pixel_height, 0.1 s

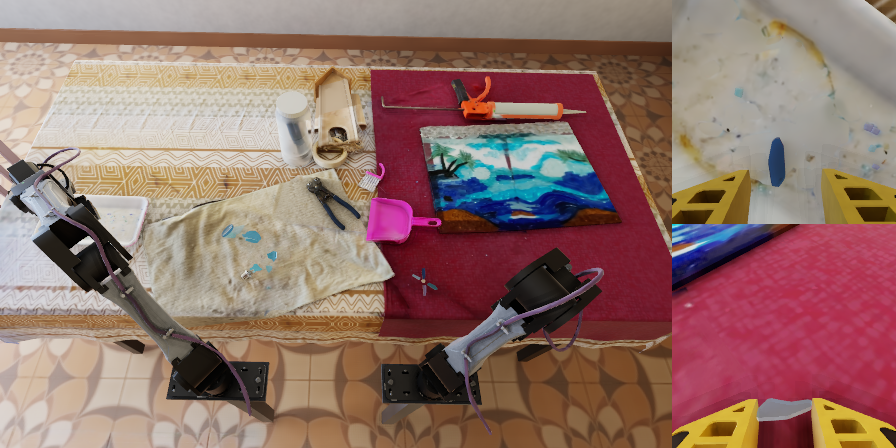R 518 944 398, 55 48 68, 78 0 -63, 23. L -639 915 529, -17 95 26, 83 0 55, 32. Camera 955, 1 87 50, 100 -1 0

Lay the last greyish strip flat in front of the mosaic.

R539277011500500500515 L083224036500500500490
